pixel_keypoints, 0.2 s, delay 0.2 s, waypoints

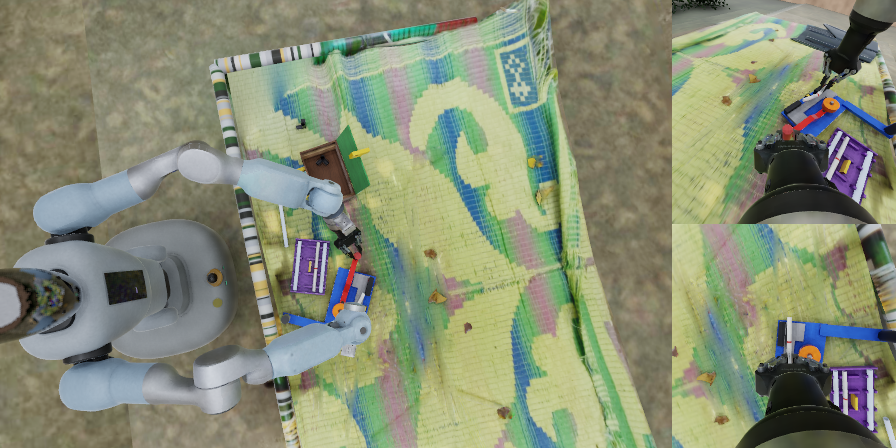R 64 311 1341, 8 14 99, -98 -16 10, 10. L 72 109 1352, 34 62 71, -81 58 -12, 24. Camera 1429, 0 -9 -100

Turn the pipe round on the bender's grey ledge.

R518643501522638501516636500 L510515500518551501525542500
